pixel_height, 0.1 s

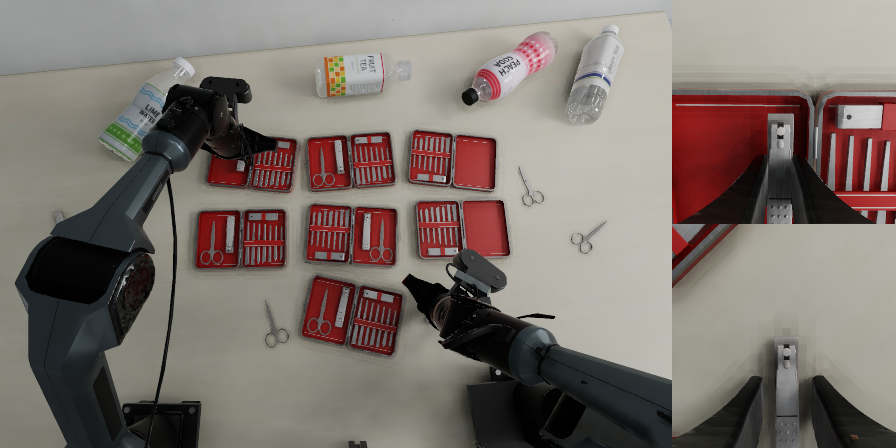R 178 688 22, 12 98 14, 77 0 -64, 28. L -187 677 312, 2 98 18, 99 0 -11, 13. Camera 702, -1 97 24, 100 1 0

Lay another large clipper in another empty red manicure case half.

R440306010499500500501 L242154018499500501487
